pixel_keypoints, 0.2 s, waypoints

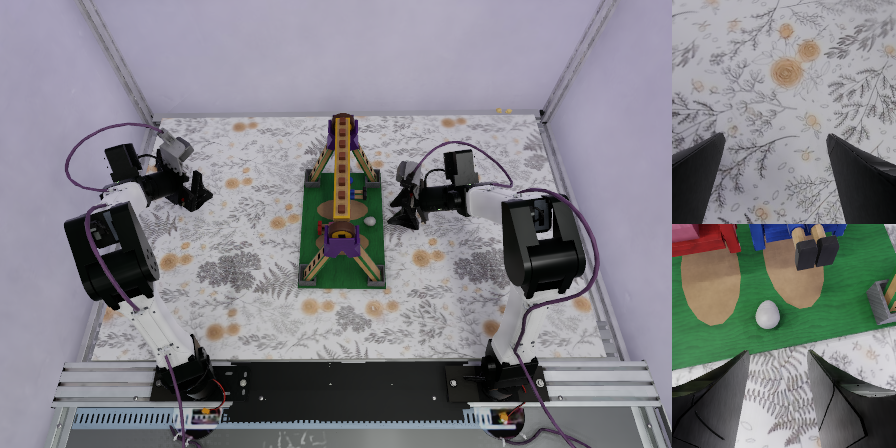R 137 -29 1041, -88 7 46, 20 -85 50, 45. L -345 -96 1068, 54 -33 78, 79 51 -33, 83. Camera 944, -1 -51 -86

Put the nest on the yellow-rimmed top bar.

R603474497552495493555466490 L310451517365436520329411512
